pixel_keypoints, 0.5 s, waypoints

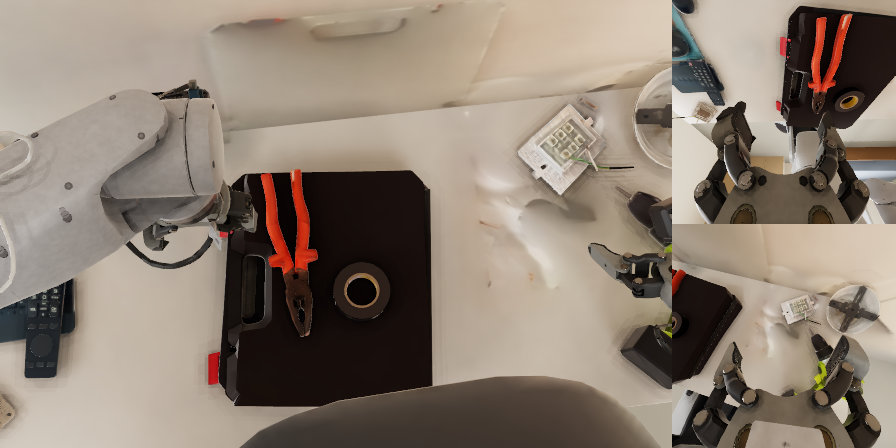R 342 0 846, -32 -60 73, 92 -38 9, 121. L -142 1 830, -1 24 97, 100 -7 2, 91. Camera 1020, 0 -24 -97

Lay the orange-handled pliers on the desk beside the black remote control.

L448511617497536602412555601
